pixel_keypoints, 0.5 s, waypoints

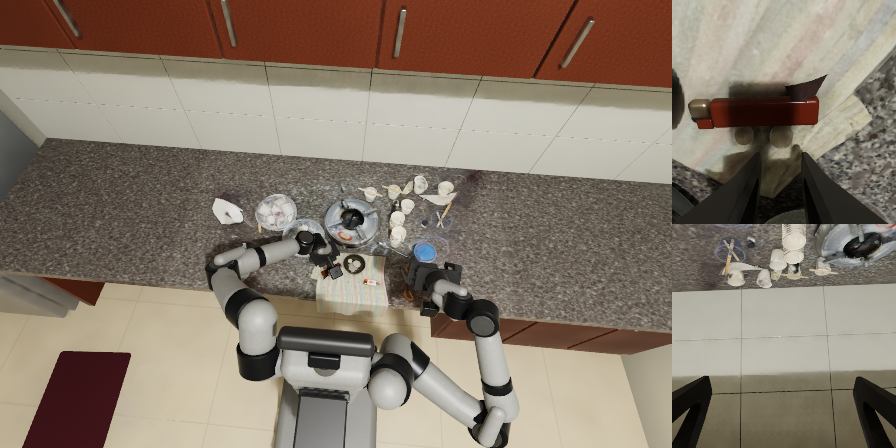R 257 110 977, 5 -36 93, -99 -11 1, 89. L -44 151 1369, -2 52 86, -88 40 -25, 25. Camera 1298, 1 -51 -86

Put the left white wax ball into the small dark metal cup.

R602594500611563500574556500 L488542517486565516493559514
